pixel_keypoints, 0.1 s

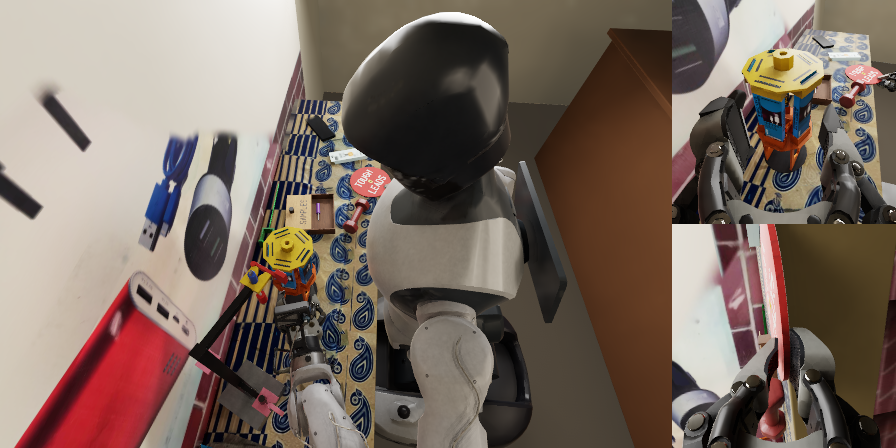R 208 -150 1386, -86 -26 44, 19 64 74, 9. L -89 161 777, -23 -77 60, 97 -19 13, 57. Camera 1055, 0 -57 -82

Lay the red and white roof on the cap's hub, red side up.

R577455500549444504550448497 L471679500479598501445609499
